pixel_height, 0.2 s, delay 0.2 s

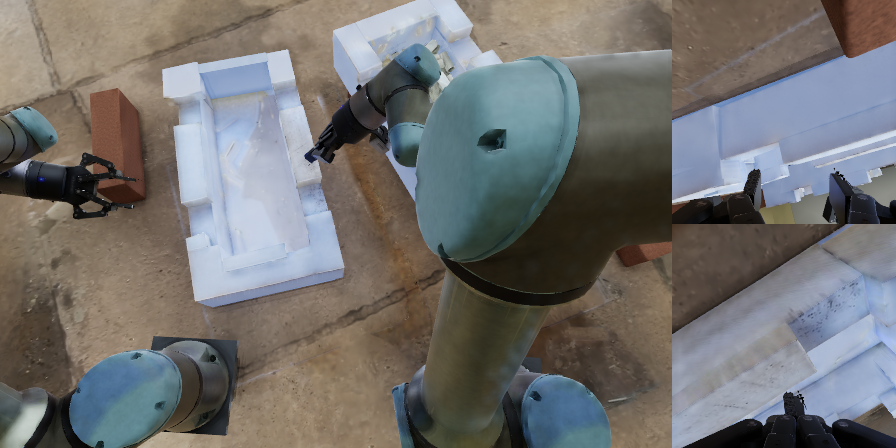R -67 750 402, -64 75 -14, -20 -34 -92, 0. L -462 761 323, 91 42 0, 11 -25 96, 53. Camera 925, -2 95 31, 100 2 0

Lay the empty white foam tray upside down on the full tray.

R311157175500500500501 L160221135479468465491
